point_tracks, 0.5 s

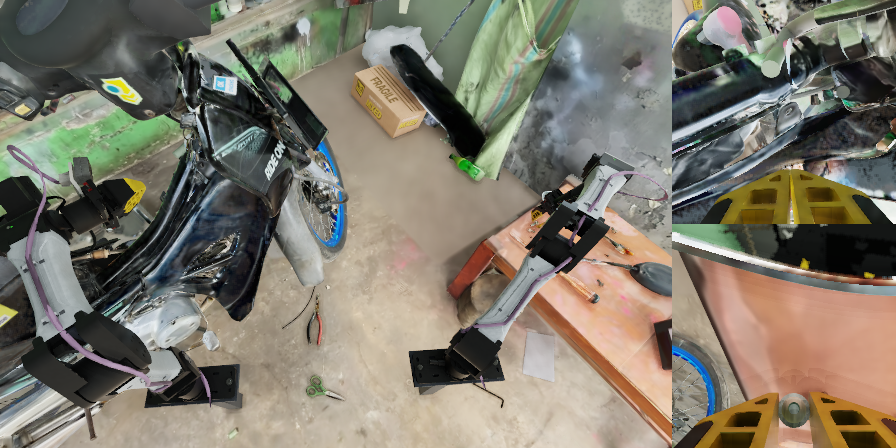R 572 -7 1019, -26 42 87, 46 85 -27, 15. L -396 -73 724, 66 -53 53, 38 -38 -85, 0. Camera 908, -2 -52 -85
0: (574.1, 201.4, 0.915)
1: (534.8, 216.5, 1.024)
2: (542.3, 226.9, 1.014)
10: (76.0, 218.9, 0.660)
11: (138.0, 185.4, 0.715)
12: (138.9, 190.0, 0.732)

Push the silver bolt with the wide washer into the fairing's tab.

0: (578.6, 196.2, 0.891)
1: (540.1, 213.0, 1.000)
2: (544.5, 219.1, 0.995)
10: (75.9, 218.9, 0.660)
11: (138.0, 185.4, 0.715)
12: (138.9, 190.0, 0.732)
